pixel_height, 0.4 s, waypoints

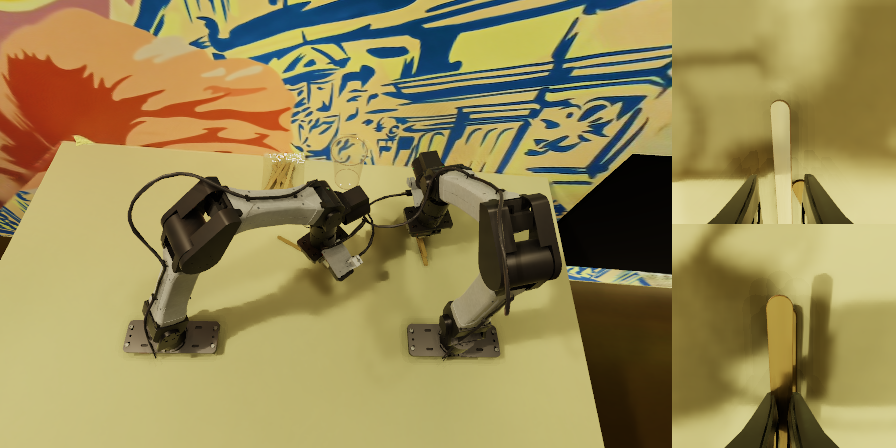R 229 884 449, 0 100 3, 99 0 17, 8. L -14 894 393, -2 100 0, -77 -1 -64, 23. Camera 925, 2 88 47, 100 -2 0

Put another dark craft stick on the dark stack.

R422240025495499499497 L322257018500498500501
